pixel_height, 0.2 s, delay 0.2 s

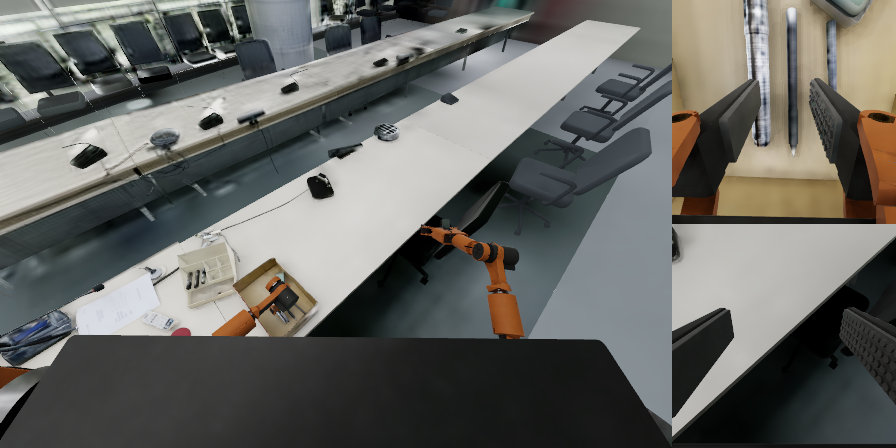R 399 746 564, 0 65 76, 100 3 -2, 73. L -229 994 315, -10 99 10, 70 0 71, 37. Base. Camera 1043, 0 79 61, 100 0 0

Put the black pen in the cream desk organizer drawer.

L285307042494499493489 B500500500
